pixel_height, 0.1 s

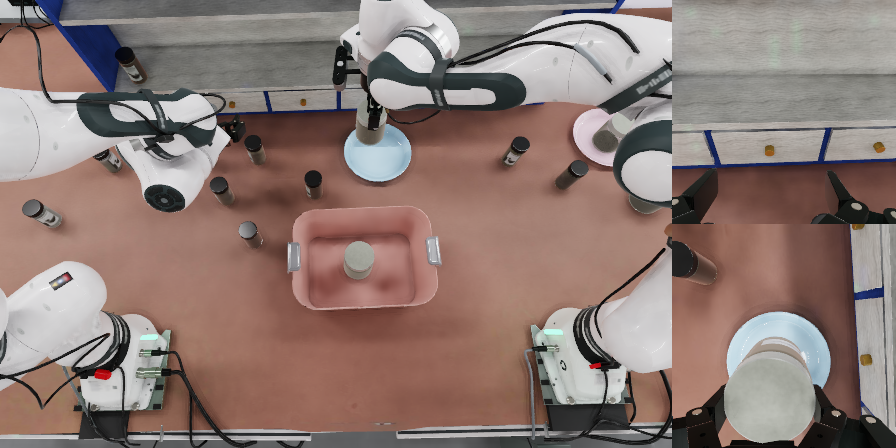R 84 850 594, 0 100 0, 10 0 100, 71. L -285 861 595, 6 52 85, 100 -3 -5, 89. Camera 1045, -1 94 35, 100 1 0

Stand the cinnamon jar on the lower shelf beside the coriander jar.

R375112214500478499460 L228122191506502504500
